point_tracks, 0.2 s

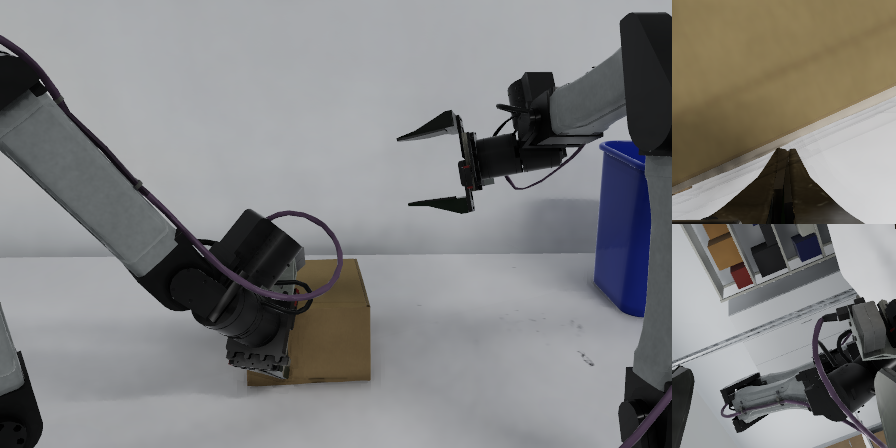R 108 -75 801, -94 15 30, 16 99 0, 87. L -69 186 743, 32 40 86, 94 1 -35, 0. Camera 464, 0 -94 -35
0: (500.9, 154.0, 0.764)
1: (406.7, 132.7, 0.801)
2: (419.0, 208.1, 0.801)
10: (240.2, 348.1, 0.639)
11: (290.0, 368.1, 0.739)
12: (276.1, 366.6, 0.746)

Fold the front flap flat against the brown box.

0: (500.9, 154.1, 0.765)
1: (406.7, 132.7, 0.801)
2: (419.0, 208.1, 0.801)
10: (255.8, 333.5, 0.653)
11: (302.0, 338.2, 0.761)
12: (288.1, 338.0, 0.767)
